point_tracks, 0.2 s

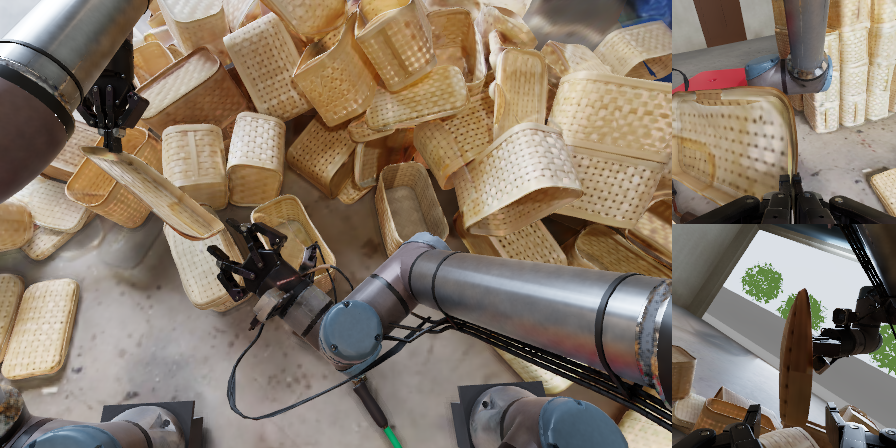R -194 21 629, -76 -61 20, 58 -79 -19, 55. L -385 -135 627, 0 100 7, -99 -1 11, 4. Camera 956, 2 -42 -91
0: (274.4, 280.9, 0.605)
1: (212.5, 253.0, 0.636)
2: (235.3, 218.9, 0.622)
10: (109.3, 74.1, 0.618)
11: (106.3, 145.8, 0.628)
12: (118.9, 145.6, 0.625)

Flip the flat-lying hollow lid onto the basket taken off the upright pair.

0: (268.4, 275.6, 0.607)
1: (207.1, 248.2, 0.639)
2: (229.5, 214.2, 0.624)
10: (109.2, 74.2, 0.618)
11: (107.2, 145.9, 0.628)
12: (117.9, 145.7, 0.625)
